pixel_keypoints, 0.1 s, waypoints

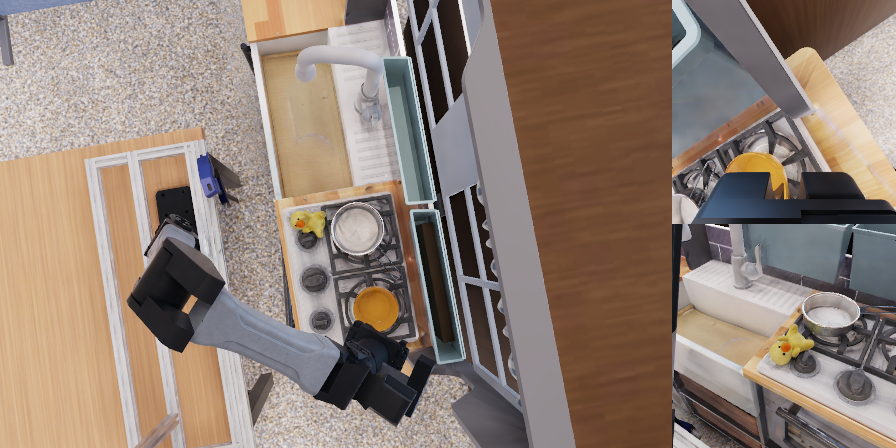R 55 188 904, 40 -7 91, -34 92 21, 3. Camera 962, 0 -5 -100

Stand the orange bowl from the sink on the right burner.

R504682499534637497525672503
